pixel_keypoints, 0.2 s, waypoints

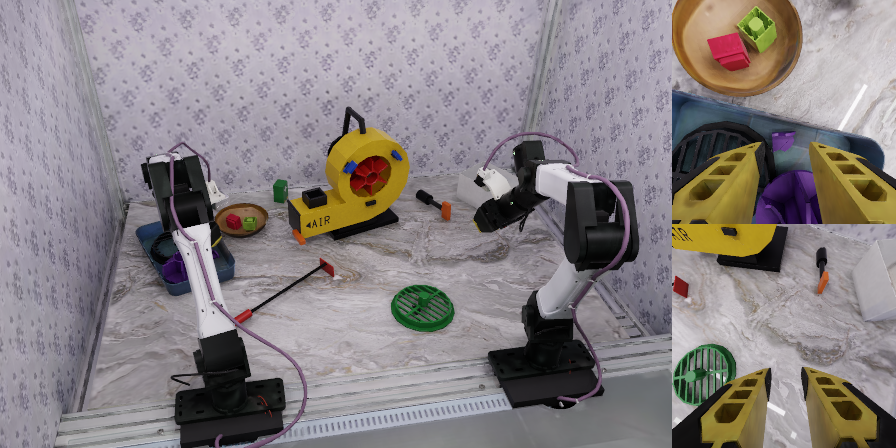R 337 -3 1361, -36 36 86, 81 -34 48, 28. L -307 35 1464, 38 59 71, 66 36 -66, 43. Camera 941, 0 -81 -58

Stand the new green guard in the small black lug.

R681467500641503500655492500 L355461466392514466378496471
